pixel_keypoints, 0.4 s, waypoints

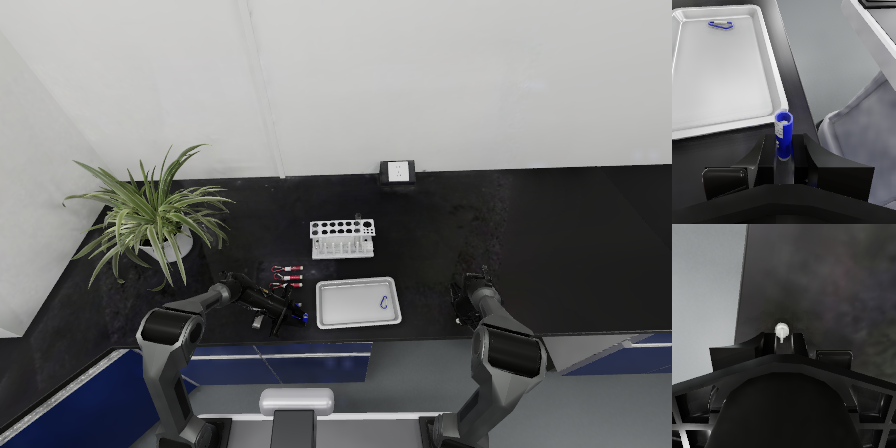R 379 282 909, 16 60 79, -25 -75 62, 14. L -104 286 902, 76 52 38, -16 73 -66, 12. Camera 921, -3 -63 -77

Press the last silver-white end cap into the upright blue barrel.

R632617500626645505623635495 L432617500465647505467638496
